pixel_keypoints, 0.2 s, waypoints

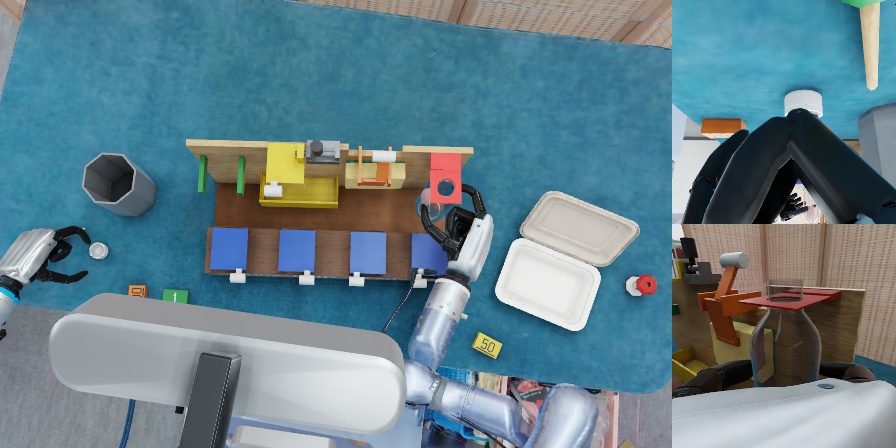R 172 -40 949, -55 -82 14, 84 -54 11, 55, tips -19 87 125, -34 128 146, -35 76 91, -47 74 74, -60 69 60. L -469 62 1073, 77 12 63, 2 -99 17, 49, tips 11 89 127, 30 126 149, 31 83 91, 43 85 73, 56 79 58. Camera 1107, 0 -17 -98

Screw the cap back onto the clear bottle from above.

R646554500589478501618450499t500500500i500499500 L181536504253515505251575504t500500499i500500500
